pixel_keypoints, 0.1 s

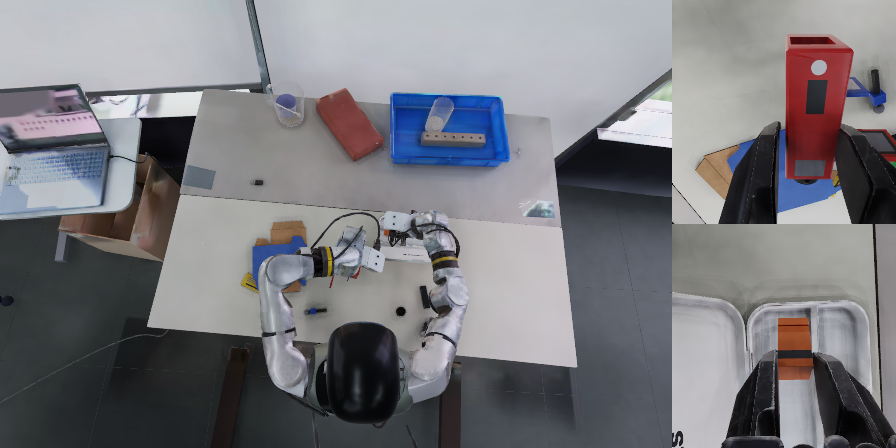R 170 24 1086, -43 16 89, 13 -96 23, 17. L 19 109 968, -10 41 91, -23 88 -42, 26. Camera 1084, 1 -32 -95

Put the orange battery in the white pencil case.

R583506511558521512558511508 L514539500506569506508558494
